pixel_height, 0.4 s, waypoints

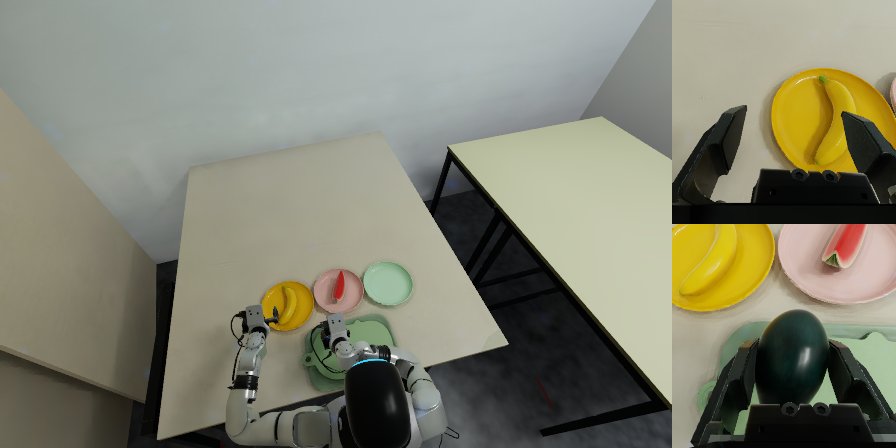R -42 998 385, -28 64 71, 95 9 29, 53. L -279 966 440, -14 43 89, 99 0 15, 81. Camera 1091, -2 76 65, 100 3 0

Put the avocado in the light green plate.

R364301089514520500459 L262311125500500500501
